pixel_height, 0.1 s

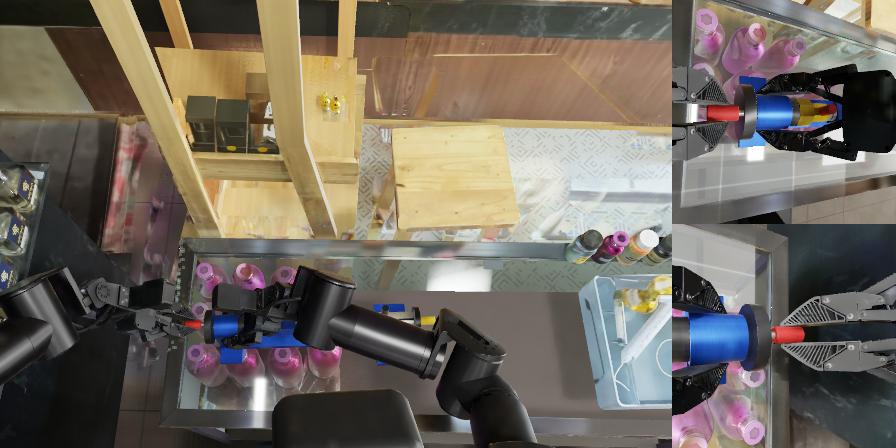R -201 1269 293, -59 81 -3, -1 3 100, 49. L -277 1224 290, 52 85 1, 3 0 -100, 17. Camera 1342, 2 92 39, 100 -2 0

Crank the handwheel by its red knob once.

R230327071500501499455 L188327117500500500483
